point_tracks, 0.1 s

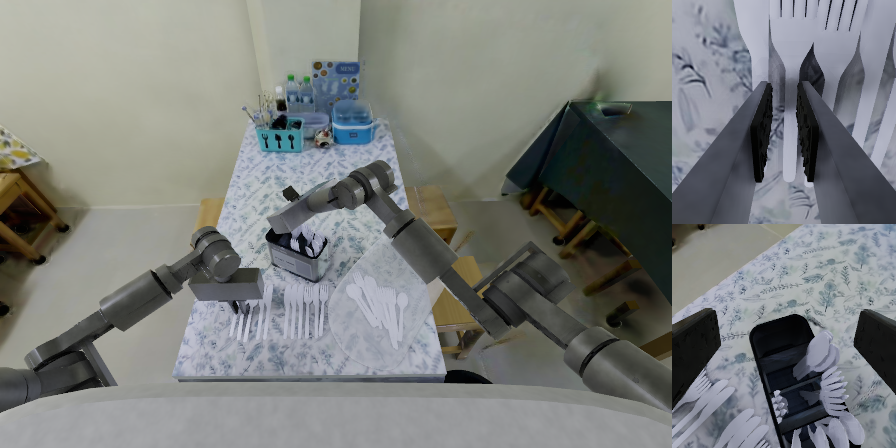R -136 -32 846, -51 7 86, 71 -53 47, 79. L -272 240 907, 0 66 75, 100 -2 2, 13. Base. Head 0 49. Camera 868, 0 -66 -76
0: (303.8, 206.5, 0.743)
1: (269.5, 221.7, 0.823)
2: (298.7, 202.4, 0.869)
10: (229.5, 287.0, 0.817)
11: (245.9, 308.6, 0.907)
12: (234.1, 308.9, 0.906)
base: (0.000, 0.000, 0.000)
head: (0.000, 0.849)

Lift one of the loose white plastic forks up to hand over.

0: (303.8, 206.4, 0.743)
1: (269.4, 221.7, 0.822)
2: (298.7, 202.4, 0.869)
10: (232.3, 288.2, 0.818)
11: (248.0, 309.9, 0.908)
12: (236.3, 310.1, 0.907)
head: (0.000, 0.847)
